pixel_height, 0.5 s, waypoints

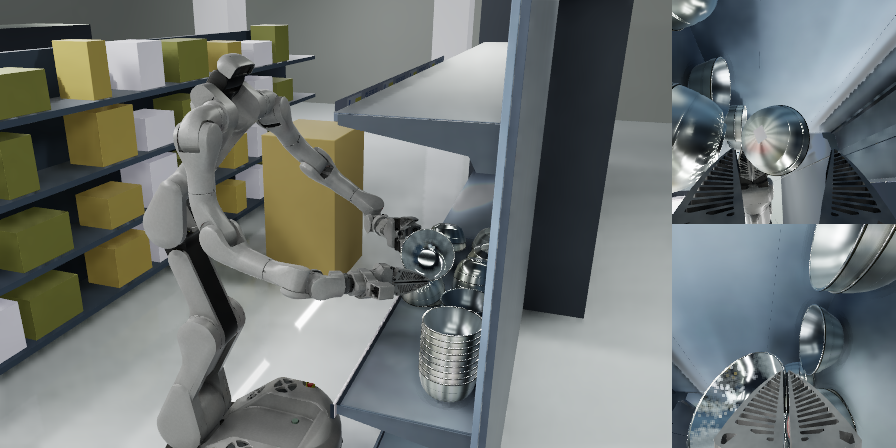R 257 767 1619, 92 14 38, -9 99 -14, 3. L 247 709 1792, 28 -18 -94, 0 -98 18, 119. Base. Camera 898, 0 34 94, 100 0 0

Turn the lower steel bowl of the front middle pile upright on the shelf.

R432284135443515519497 L419232185573513476501 B500500500
